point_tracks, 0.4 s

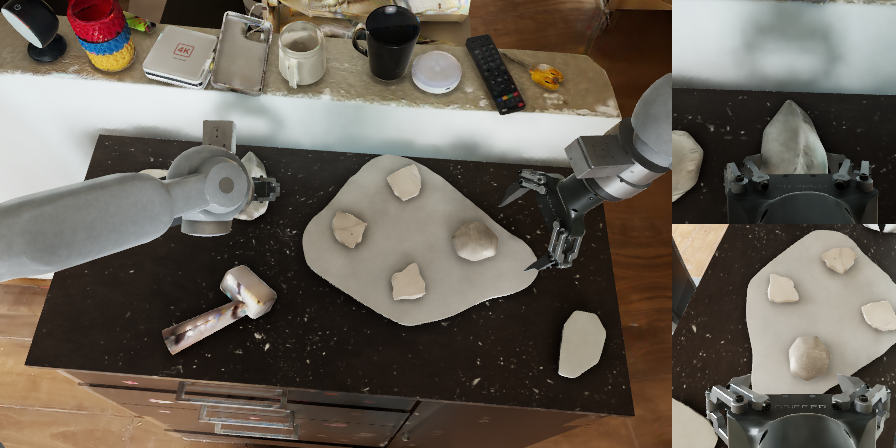R 255 21 840, -38 44 82, -23 -90 38, 101. L -151 -60 986, 1 -6 100, 100 2 -1, 76. Camera 862, 0 -45 -89
0: (570.2, 199.3, 0.742)
1: (526.4, 277.1, 0.817)
2: (498.0, 201.5, 0.863)
10: (234.1, 188.6, 0.866)
11: (275.6, 189.5, 0.985)
12: (219.3, 188.2, 0.986)

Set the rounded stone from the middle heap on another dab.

0: (593.2, 241.4, 0.718)
1: (576.7, 308.5, 0.809)
2: (518.4, 241.5, 0.841)
10: (234.1, 188.6, 0.866)
11: (263.4, 189.2, 0.985)
12: (231.4, 188.5, 0.986)
